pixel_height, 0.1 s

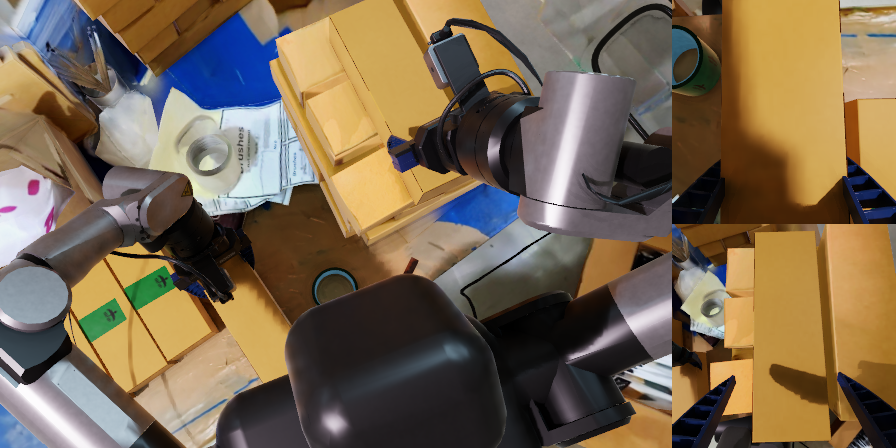R 123 672 264, -23 86 46, 90 0 44, 102. L -199 1048 111, 27 89 -38, -82 0 -57, 85. Camera 1145, 0 98 20, 100 0 0

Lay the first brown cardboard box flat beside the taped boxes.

R434125473500500500501 L229280085500500500486
